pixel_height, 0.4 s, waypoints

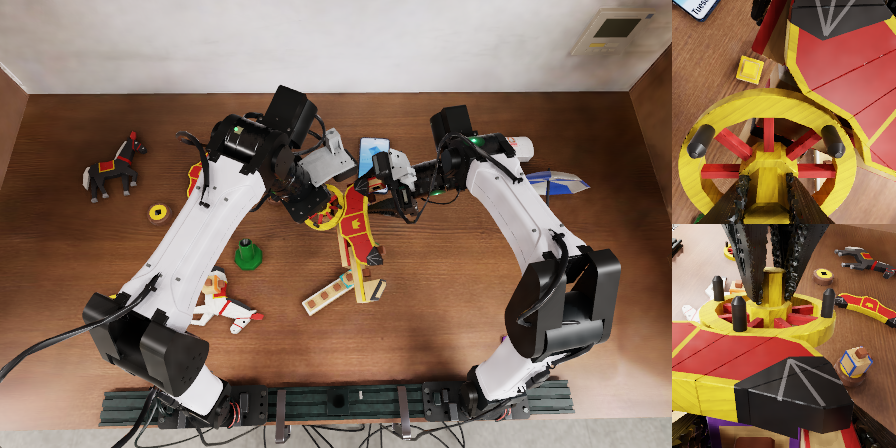R 56 640 328, -91 40 -8, -13 -10 99, 47. L -23 627 308, 36 92 12, 52 -9 -85, 19. Camera 860, 1 92 39, 100 -1 0

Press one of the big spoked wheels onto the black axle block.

R362197220500500500454 L316205232505498496481
